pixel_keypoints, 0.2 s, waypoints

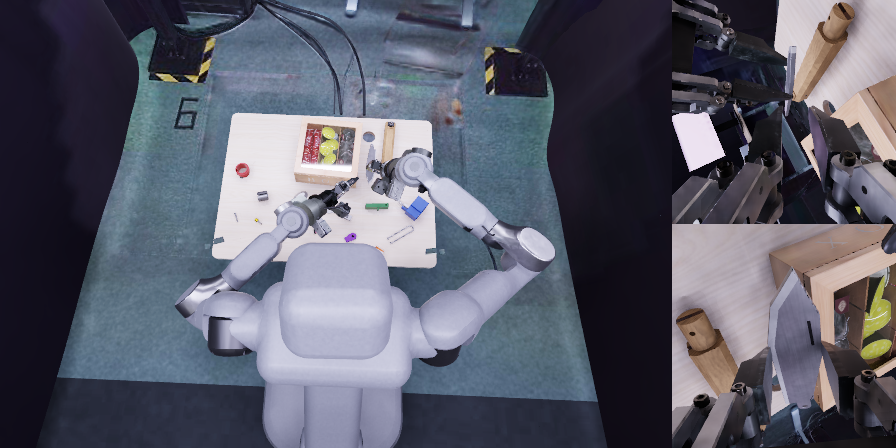R 124 -188 1354, -32 -14 94, -89 -29 -34, 35. L 63 -146 1315, 65 -48 59, -47 36 81, 18. Camera 1374, 0 -30 -95

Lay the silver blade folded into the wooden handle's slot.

R550418497537419492532415501 L496457502517437499522431505
